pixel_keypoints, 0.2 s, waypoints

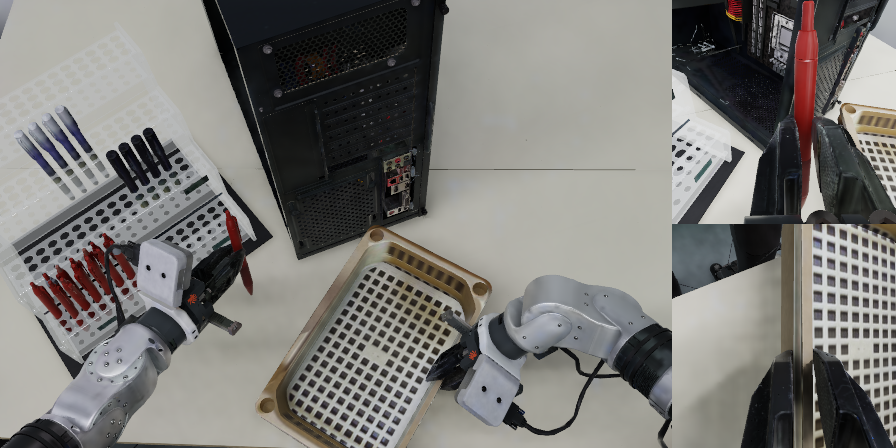R 119 179 789, -56 54 63, -78 -60 -18, 9. L -114 34 759, 54 -63 56, 84 34 -43, 8. Camera 868, -7 -45 -89

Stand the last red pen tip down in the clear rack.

R677663500608738499596724501 L282728500339579492323574484
